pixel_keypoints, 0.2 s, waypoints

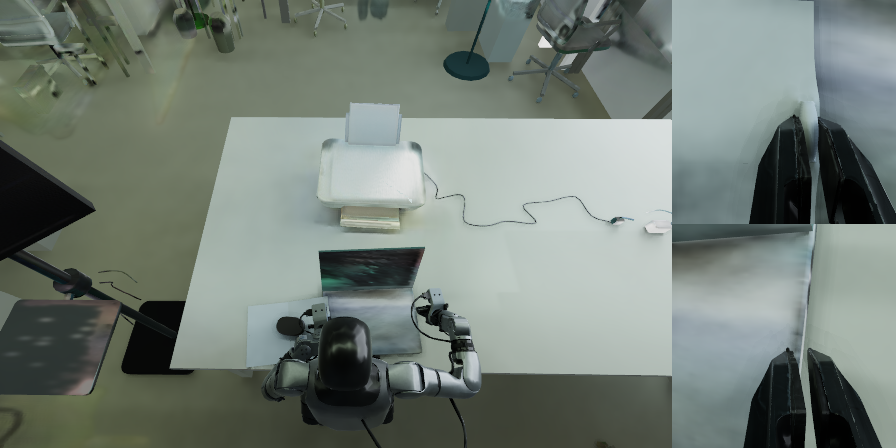R 297 302 1172, -34 -1 94, 94 3 34, 7. L -30 335 1164, 9 -14 99, 97 -20 -12, 9. Camera 1204, -1 -51 -86

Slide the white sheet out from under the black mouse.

R607642507585628509588628505 L487665500493640501489642499
